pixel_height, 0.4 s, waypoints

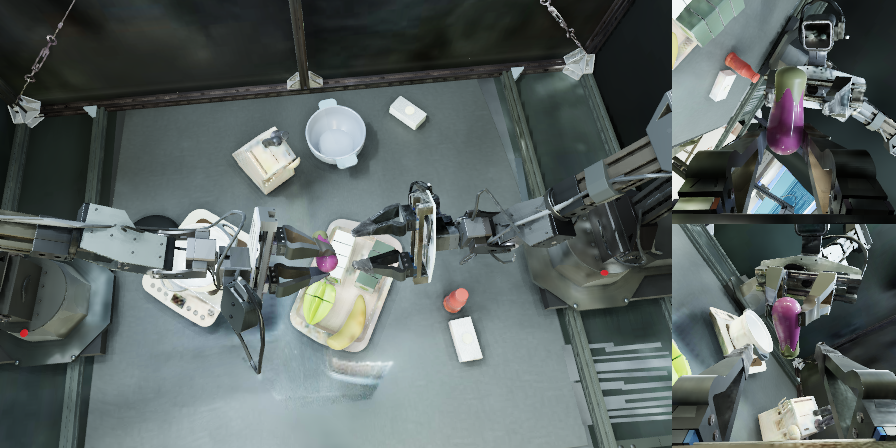R 26 658 222, -99 0 -10, -6 -86 51, 54. L -24 643 198, 95 31 2, 24 -79 57, 26. Camera 849, -1 93 37, 100 1 0

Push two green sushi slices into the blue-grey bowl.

R355253151506501452501 L249252162490486552474
